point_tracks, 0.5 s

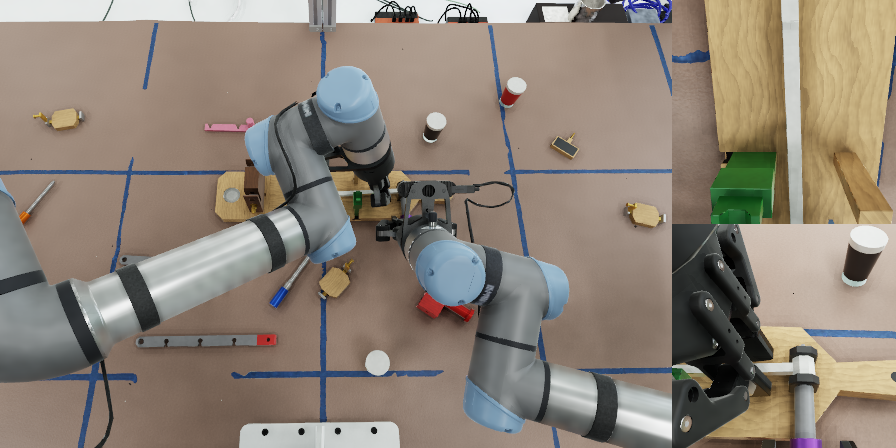R 137 -4 832, -1 -21 98, 100 -2 1, 46. L 95 -66 857, 26 34 90, -1 -93 36, 24. Camera 813, 2 -35 -94
0: (420.3, 237.0, 0.715)
1: (390.4, 222.1, 0.832)
2: (425.0, 221.4, 0.832)
10: (372.8, 161.7, 0.748)
11: (383.8, 180.4, 0.865)
12: (384.8, 200.9, 0.849)

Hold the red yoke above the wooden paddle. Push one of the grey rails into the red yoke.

0: (424.3, 241.4, 0.691)
1: (392.7, 225.5, 0.808)
2: (428.5, 224.7, 0.808)
10: (368.6, 149.2, 0.708)
11: (380.1, 170.7, 0.825)
12: (381.6, 191.7, 0.809)
